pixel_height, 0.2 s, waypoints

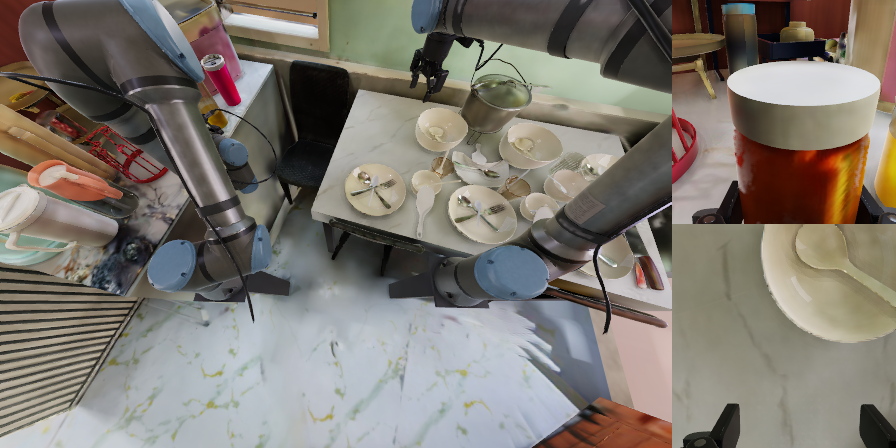R 289 443 679, 0 100 0, 39 0 -92, 79. L -561 554 613, -77 27 58, 60 -2 80, 69. Camera 648, -1 92 38, 100 1 0

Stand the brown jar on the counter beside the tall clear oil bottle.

R419094206500500500501 L197135097501500500513
